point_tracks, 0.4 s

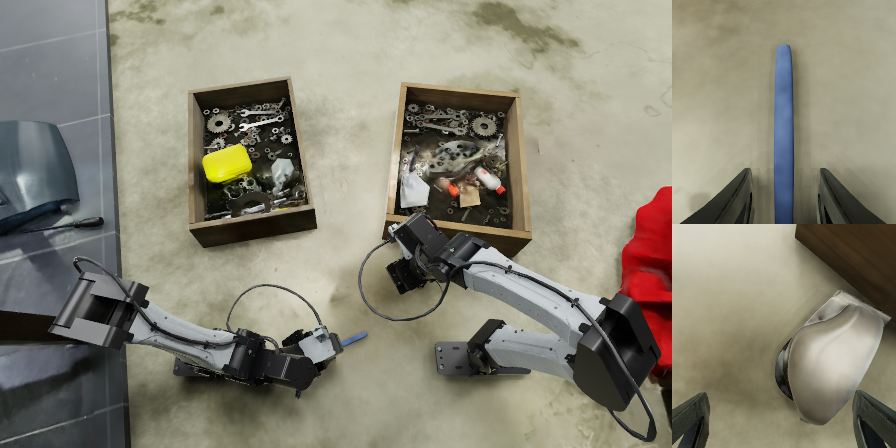R 166 101 880, -14 17 97, 86 -46 21, 81. L -21 284 863, 65 6 75, 40 81 -42, 37. Camera 916, -2 -46 -89
0: (428.5, 264.5, 0.763)
1: (390.2, 278.9, 0.869)
2: (426.6, 257.8, 0.890)
10: (286.5, 361.7, 0.773)
11: (331.7, 362.8, 0.851)
12: (321.7, 338.8, 0.875)

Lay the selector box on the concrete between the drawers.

0: (428.9, 268.3, 0.764)
1: (390.8, 268.9, 0.882)
2: (439.4, 263.6, 0.885)
10: (286.4, 361.6, 0.773)
11: (331.4, 362.6, 0.852)
12: (321.6, 339.0, 0.875)
